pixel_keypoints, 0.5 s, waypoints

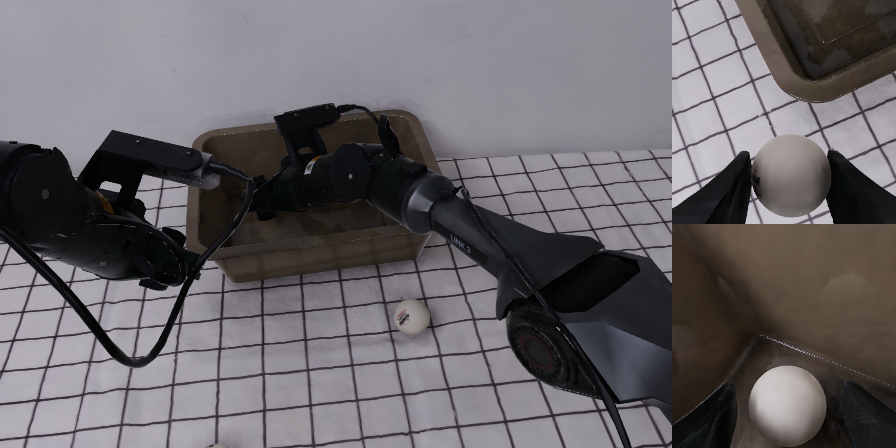R -89 -42 748, -55 7 83, 78 -30 55, 55. L -174 37 543, 12 26 96, 96 23 -19, 39. Camera 544, -4 -69 -73

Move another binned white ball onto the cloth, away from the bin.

R478441501413468507450451495 L257509500347566501299546499
